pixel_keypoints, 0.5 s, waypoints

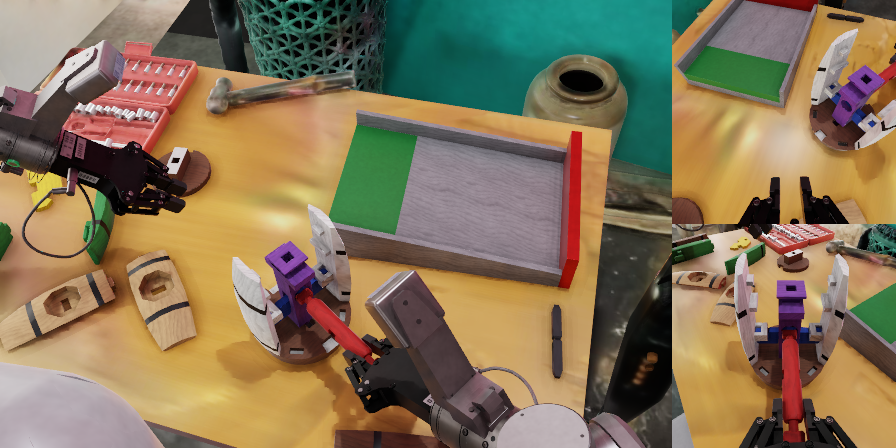R 28 134 705, -53 -18 83, 76 -55 36, 19. L -186 -33 781, 79 33 52, 9 78 -62, 18. Camera 725, -8 -62 -78

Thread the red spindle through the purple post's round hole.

R594748507514691511528674502 L238399500339475502341442498
